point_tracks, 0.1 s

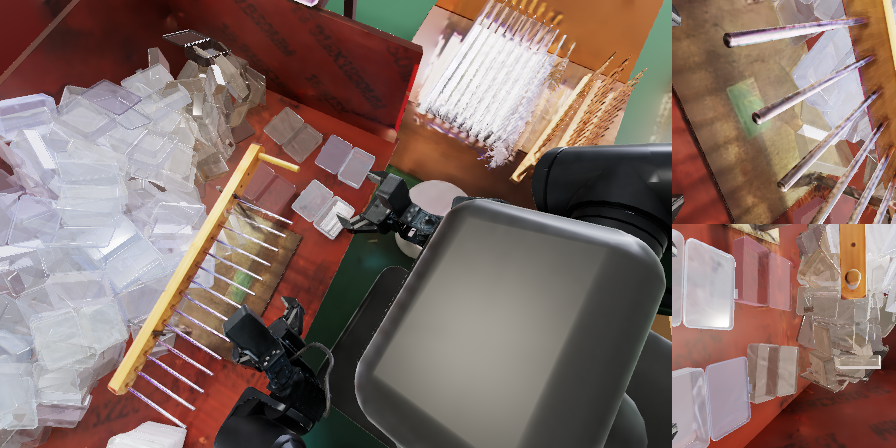R 29 -67 789, -73 -42 55, 59 -78 19, 106. L -144 183 698, -45 -28 85, 73 -66 17, 106. Camera 798, 0 -27 -96
0: (393.8, 215.7, 0.723)
1: (332.1, 216.0, 0.777)
2: (365.8, 171.9, 0.801)
10: (281.2, 354.6, 0.596)
11: (286.0, 295.9, 0.709)
12: (236.0, 341.4, 0.687)

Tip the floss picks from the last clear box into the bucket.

0: (386.4, 239.2, 0.715)
1: (324.0, 237.6, 0.766)
2: (358.8, 192.9, 0.793)
10: (281.3, 354.6, 0.596)
11: (286.2, 295.8, 0.709)
12: (236.0, 341.6, 0.687)
